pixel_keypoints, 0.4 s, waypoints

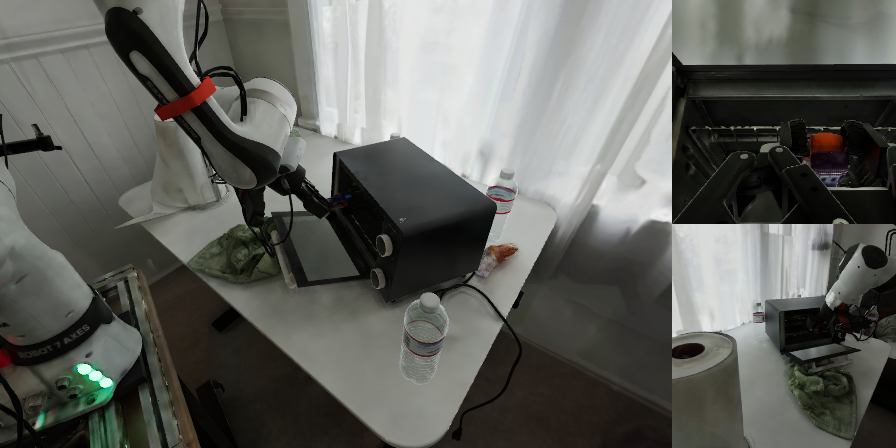R -21 -33 736, 60 48 64, -34 -57 75, 53. Camera 566, -6 -78 -62

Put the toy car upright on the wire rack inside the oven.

R480429523514478542510468500
